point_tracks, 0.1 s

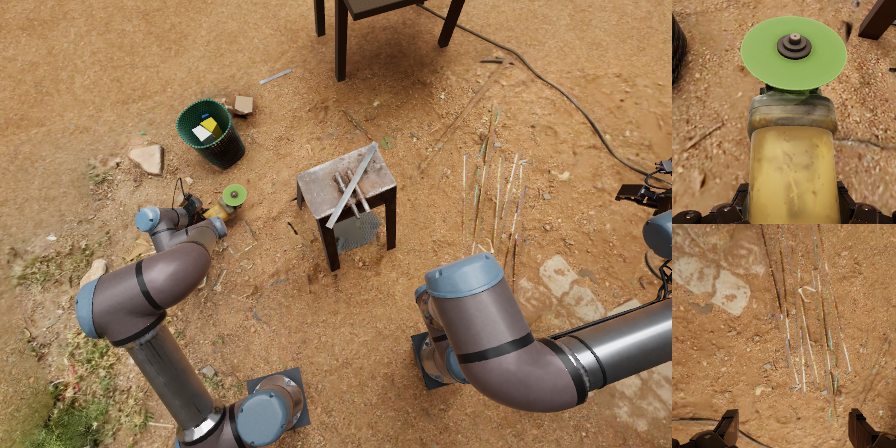R 714 -49 825, 13 -7 99, -90 -43 8, 88. L -475 -23 1350, 34 -3 94, 68 70 -22, 68. Camera 930, 0 -32 -95
0: (679.5, 204.2, 0.706)
1: (658.7, 213.1, 0.820)
2: (614.7, 193.8, 0.830)
10: (191.4, 218.6, 1.237)
11: (220.8, 226.0, 1.341)
12: (207.1, 210.2, 1.360)

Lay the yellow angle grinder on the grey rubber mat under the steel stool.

0: (679.5, 204.3, 0.706)
1: (658.7, 213.2, 0.820)
2: (614.7, 193.7, 0.830)
10: (191.2, 218.4, 1.236)
11: (217.4, 222.1, 1.344)
12: (210.0, 213.5, 1.354)
